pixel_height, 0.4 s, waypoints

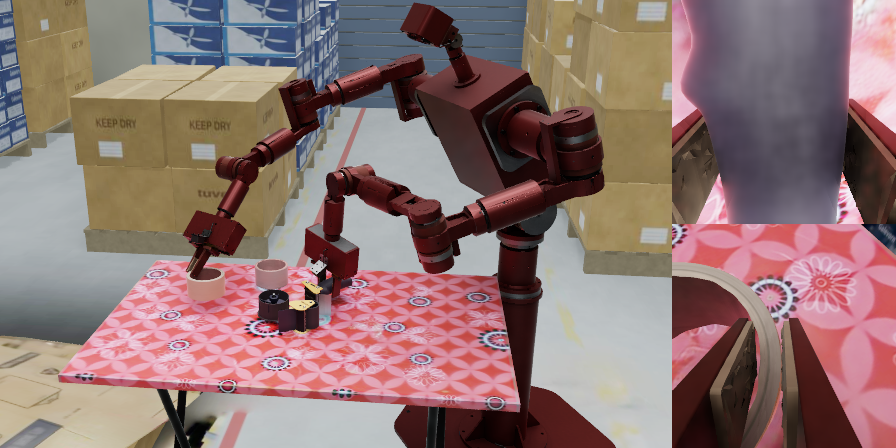R -342 759 1760, -43 70 -57, -80 0 60, 9. L -18 803 1756, -6 98 19, -68 -18 71, 42. Camera 845, 0 34 94, 100 0 0

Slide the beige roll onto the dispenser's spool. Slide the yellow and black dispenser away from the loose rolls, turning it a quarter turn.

R195265100499491501491 L329287042500501500458
